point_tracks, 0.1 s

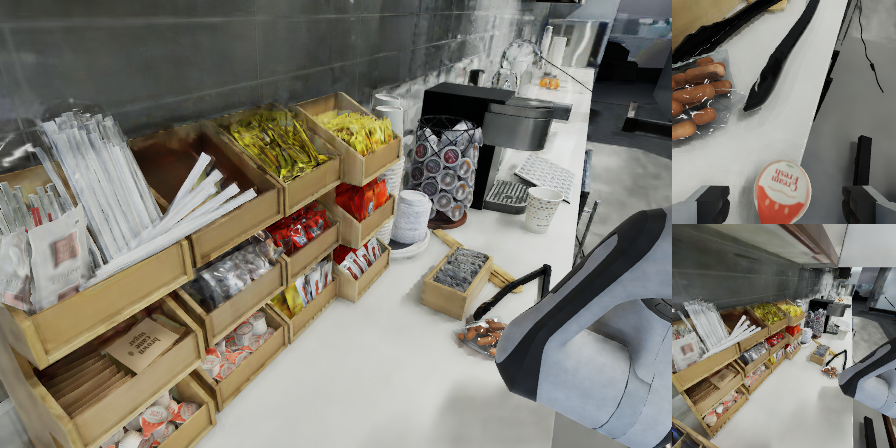R 362 233 660, 6 56 83, 98 10 -14, 64. Camera 550, 3 -88 -48
0: (599.0, 347.1, 0.560)
1: (536.0, 366.8, 0.666)
2: (592.2, 374.9, 0.654)

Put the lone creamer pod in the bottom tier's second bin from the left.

0: (591.7, 352.5, 0.577)
1: (530.3, 370.4, 0.682)
2: (585.9, 378.7, 0.671)
